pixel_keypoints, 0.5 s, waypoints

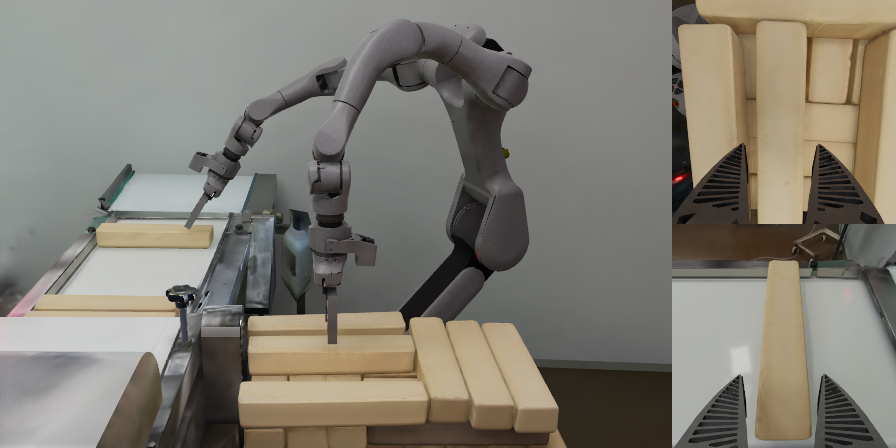R -453 -16 2343, -54 79 29, 0 -35 94, 98. L -11 222 1603, 0 94 34, 6 34 -94, 90. Camera 876, 0 -94 -34

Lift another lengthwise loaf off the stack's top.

R382425477360482473364463478 L496599508498692510495657506
